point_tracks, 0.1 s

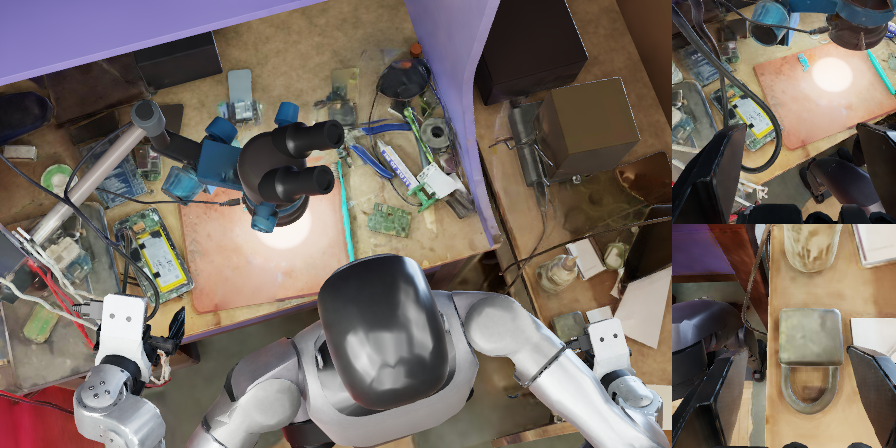R 355 172 1234, -21 -41 89, 96 -26 11, 57. L -227 105 1043, 18 -55 81, 98 20 -8, 63. Camera 1288, 0 -27 -96
0: (618.3, 387.5, 1.128)
1: (552.2, 347.6, 1.230)
2: (600.6, 333.2, 1.239)
10: (116.1, 375.4, 0.946)
11: (186.1, 314.8, 1.040)
12: (122.0, 301.0, 1.047)

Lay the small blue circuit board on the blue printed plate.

0: (603.1, 386.0, 1.120)
1: (534.4, 348.9, 1.222)
2: (587.8, 330.4, 1.231)
10: (131.1, 384.9, 0.950)
11: (203.0, 331.3, 1.045)
12: (147.4, 312.5, 1.054)
